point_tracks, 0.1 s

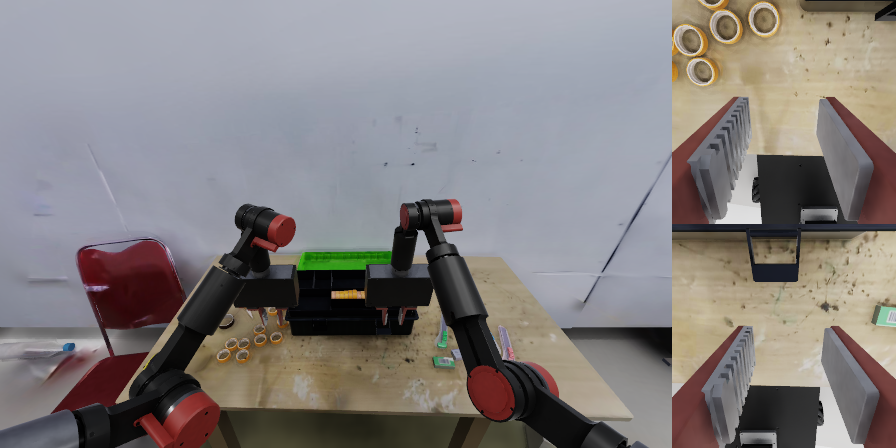R 137 229 659, 2 83 56, 100 -1 -1, 32. L -153 231 659, 2 83 56, 100 -1 -1, 30. Base. Head 0 30. Camera 682, -2 -87 -49
0: (398.1, 283.6, 0.592)
1: (381.8, 318.7, 0.659)
2: (403.4, 318.5, 0.659)
10: (264.6, 284.6, 0.591)
11: (283.1, 319.2, 0.658)
12: (262.4, 319.4, 0.659)
base: (0.000, 0.000, 0.000)
head: (0.000, 0.524)

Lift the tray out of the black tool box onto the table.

0: (398.1, 283.6, 0.592)
1: (382.2, 318.7, 0.659)
2: (403.0, 318.6, 0.659)
10: (264.6, 284.5, 0.591)
11: (283.0, 319.2, 0.658)
12: (262.5, 319.3, 0.659)
base: (0.009, -0.004, 0.000)
